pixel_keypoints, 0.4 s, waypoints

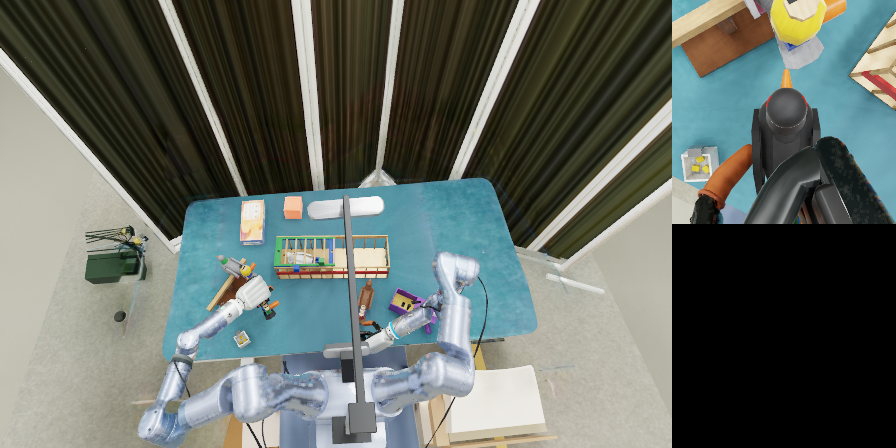R 87 366 1247, -17 -7 98, -49 87 -2, 30, tips -37 93 116, -59 118 140, -43 77 79, -57 76 66, -73 78 57. L -278 247 1265, -6 37 93, 82 -51 26, 49, tips 15 88 126, 34 135 143, 30 84 80, 44 81 69, 59 84 56. Camera 1354, -2 -51 -86

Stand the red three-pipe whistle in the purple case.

R528656495530641498518659492t500501499i500500500l500500500 L377583495386593490382601498t500500500l500500500
